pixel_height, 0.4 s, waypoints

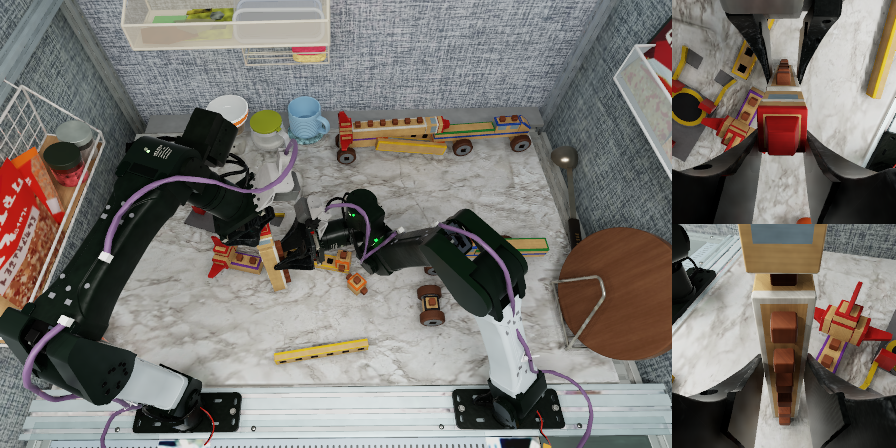R -133 732 386, -96 -1 -27, -27 -2 96, 32. L -160 622 378, 48 86 15, 28 1 -96, 31. Camera 859, -2 84 54, 100 2 0

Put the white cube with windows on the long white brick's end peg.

R278257128500500500468 L253242211492499506469
